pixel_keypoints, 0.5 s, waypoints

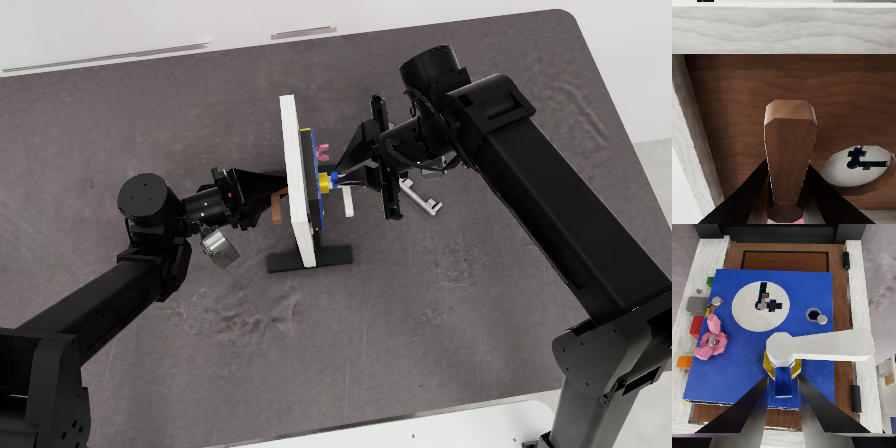R 8 -70 612, -73 26 63, 8 95 -29, 18. L -79 -57 636, 94 -31 12, 0 36 93, 18. Camera 747, -1 -35 -94

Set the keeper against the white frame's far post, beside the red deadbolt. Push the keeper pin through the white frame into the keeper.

R602353502526385497533417515 L330473493411439518406414511
